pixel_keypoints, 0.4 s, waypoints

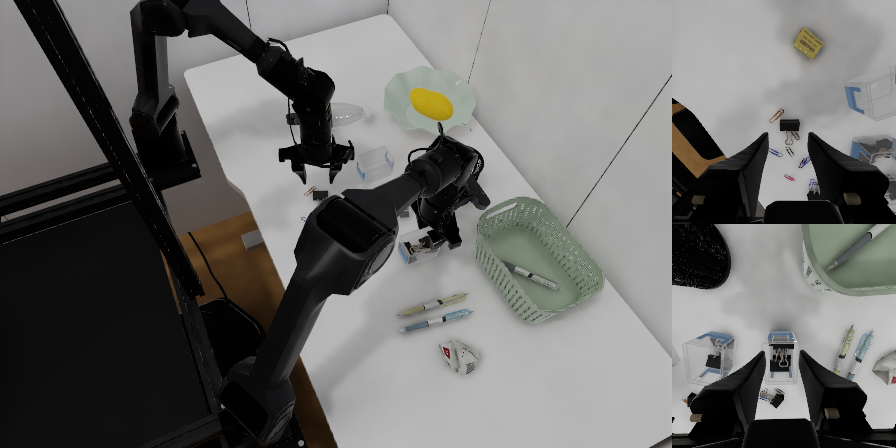R 179 17 960, 2 53 85, 38 78 -50, 42. L -37 -97 1039, 0 54 84, 100 -3 2, 47. Camera 883, -1 -54 -84

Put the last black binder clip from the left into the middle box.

R603454489589492489602526491 L480369500499429500465430500
